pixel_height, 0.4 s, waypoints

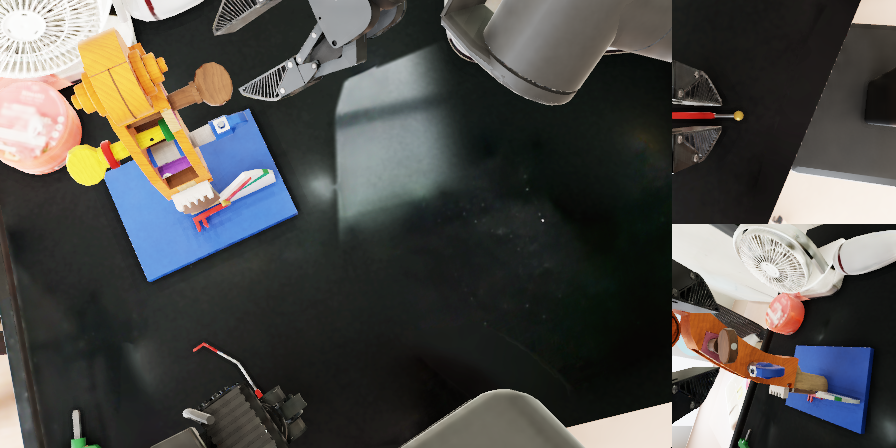R -80 626 258, -72 68 -13, 41 26 -88, 50. L -72 911 -66, 2 100 1, -81 2 -58, 21. Camera 928, 0 98 18, 100 0 0

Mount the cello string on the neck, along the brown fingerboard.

R245062301500500500501 L275420012500500500479
